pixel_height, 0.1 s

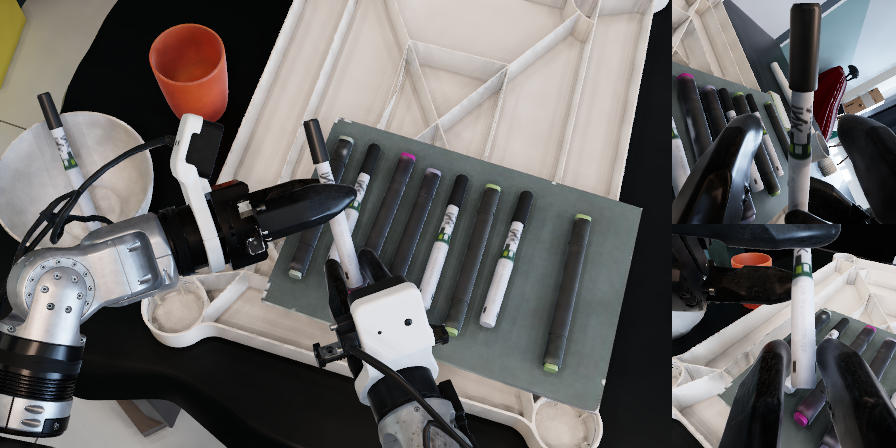R 12 603 246, -31 20 93, 95 0 32, 13. L -5 572 296, 92 8 37, 28 -81 -51, 41. Camera 733, 0 90 43, 100 0 0

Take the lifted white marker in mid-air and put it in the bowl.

R351267131501500500487 L334196160499501500501
